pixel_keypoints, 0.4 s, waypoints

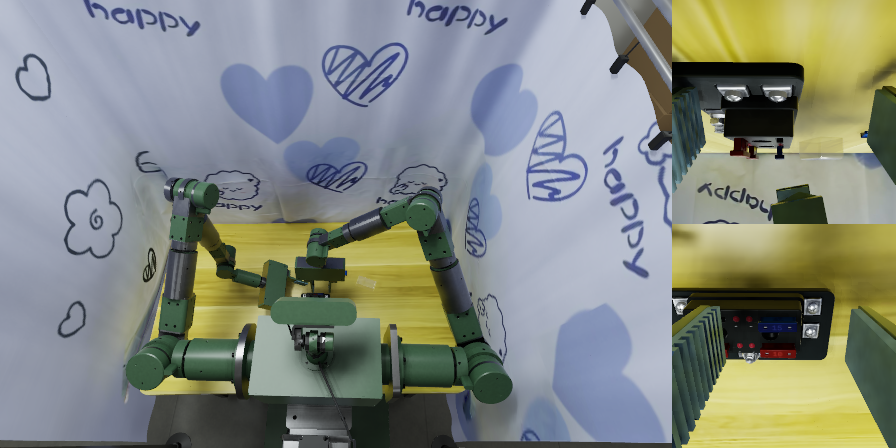R -50 215 1254, -1 64 77, 100 3 -1, 50. L -115 240 1286, 80 32 50, 3 -86 51, 66. Camera 1252, -1 -50 -86

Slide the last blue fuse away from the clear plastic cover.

R485566498476594498495595498 L436591499468584502466624498
